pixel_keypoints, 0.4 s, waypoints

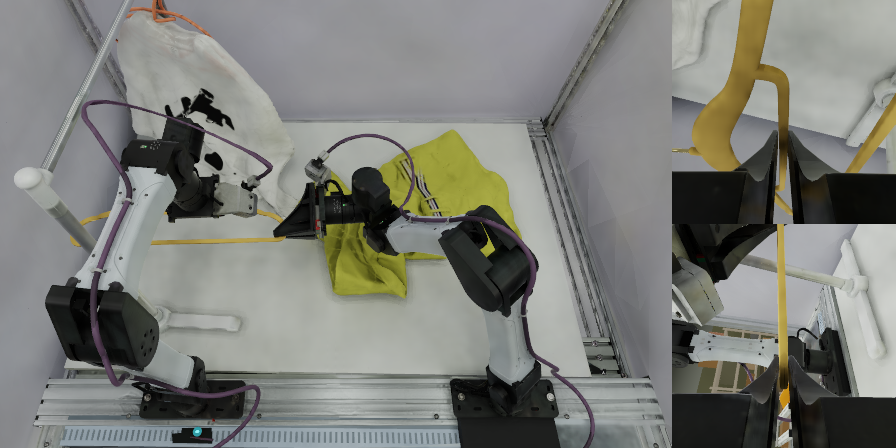R -109 12 880, -100 5 0, 1 32 95, 5. L -288 -22 889, 1 28 96, 4 96 -28, 6. Camera 969, -1 -51 -86

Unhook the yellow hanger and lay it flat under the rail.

R505513511444514515445521507 L333450521352507505354494508
